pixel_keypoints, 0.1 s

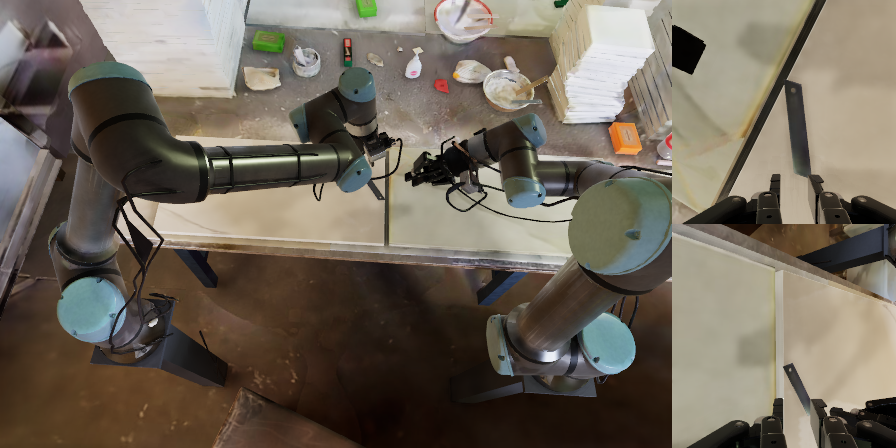R 196 -115 1135, -71 26 65, -70 -35 -62, 26. L 80 -162 1193, 12 41 90, -91 41 -7, 26. Camera 1064, 1 -43 -90

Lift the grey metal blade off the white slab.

R619408499584438501572426497 L529370501523414501535406502
